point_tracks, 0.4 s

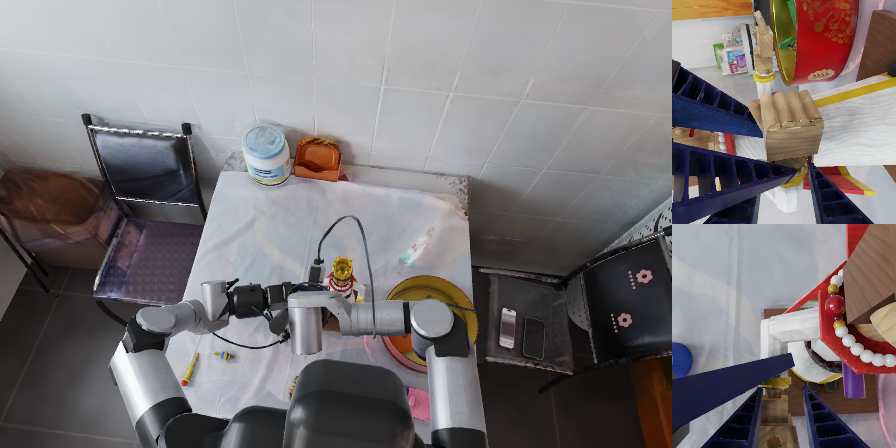R -46 206 1158, 6 -6 100, 99 10 -5, 31. L -49 191 1175, 97 -4 25, -21 46 86, 35. Camera 1264, 2 -49 -87
0: (314.5, 310.1, 1.039)
1: (310.2, 297.6, 1.160)
2: (328.5, 299.7, 1.157)
10: (275.7, 295.5, 1.145)
11: (317.0, 295.2, 1.199)
12: (320.4, 288.9, 1.151)

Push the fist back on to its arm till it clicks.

0: (317.5, 314.1, 1.000)
1: (312.0, 301.1, 1.120)
2: (331.4, 303.1, 1.118)
10: (275.7, 295.6, 1.146)
11: (316.9, 295.3, 1.200)
12: (320.4, 288.9, 1.152)
